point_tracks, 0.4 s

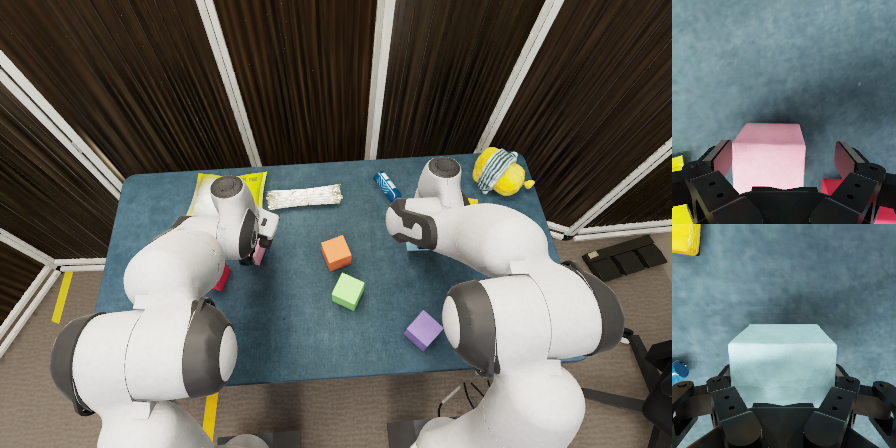R 244 29 1152, 2 47 88, 2 88 -47, 66. L -229 68 1137, 2 46 89, -24 87 -44, 85. Camera 1129, -2 -46 -89
0: (427.0, 213.6, 1.047)
1: (417.7, 221.1, 1.173)
2: (421.3, 247.4, 1.132)
10: (247.5, 229.2, 1.030)
11: (250.4, 264.2, 1.114)
12: (262.3, 231.8, 1.160)

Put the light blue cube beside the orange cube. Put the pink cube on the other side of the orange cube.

0: (397.9, 216.0, 1.056)
1: (389.7, 224.9, 1.179)
2: (396.4, 246.7, 1.145)
10: (247.4, 229.1, 1.030)
11: (250.3, 264.2, 1.114)
12: (262.2, 231.7, 1.160)
